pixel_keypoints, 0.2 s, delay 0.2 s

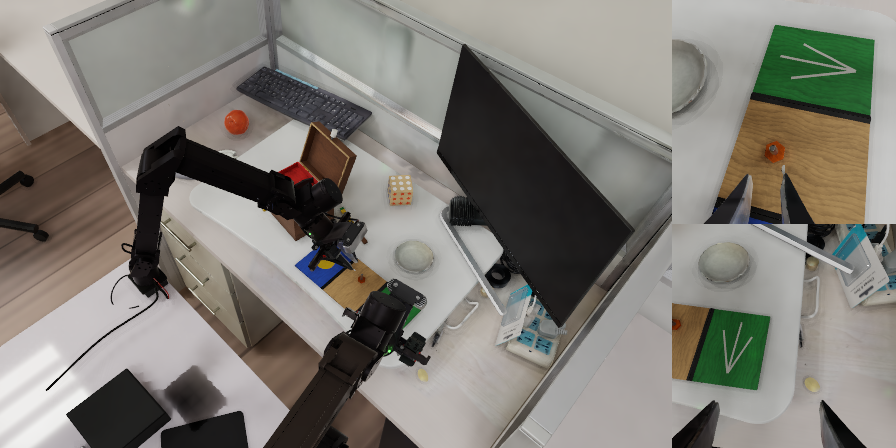R 119 197 996, 42 -2 91, 80 48 -36, 62. L 35 88 1204, 62 70 35, -49 70 -52, 21. Camera 1063, 0 -61 -79

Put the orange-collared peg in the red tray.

R540675500543636501581674499 L488514505516579503525556506
